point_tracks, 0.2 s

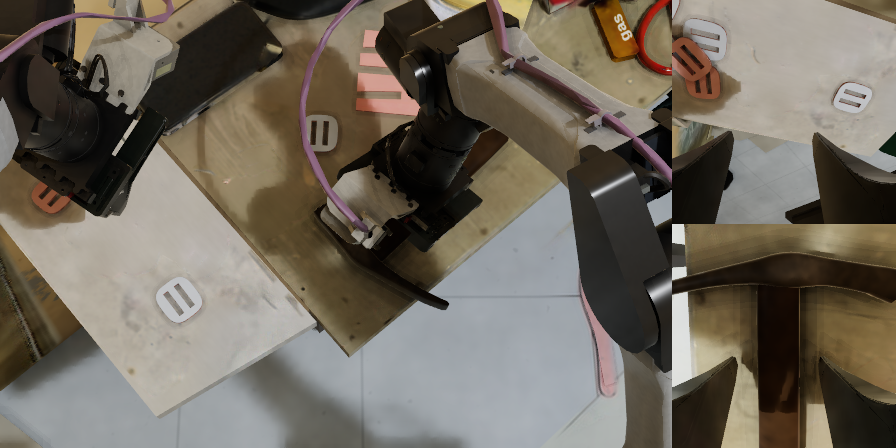R 75 -9 915, -31 63 71, -73 -64 25, 61. L -222 -38 820, 17 12 98, 82 53 -21, 58. Camera 882, 0 -34 -94
0: (455.8, 133.1, 0.830)
1: (438.2, 240.4, 0.905)
2: (379.5, 190.4, 0.925)
10: (29.1, 158.3, 0.703)
11: (127.9, 205.5, 0.812)
12: (62.5, 161.4, 0.828)

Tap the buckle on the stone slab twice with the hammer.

0: (457.7, 134.3, 0.832)
1: (439.8, 240.9, 0.907)
2: (382.0, 191.5, 0.927)
10: (29.6, 157.3, 0.709)
11: (125.2, 207.7, 0.819)
12: (60.4, 163.7, 0.835)
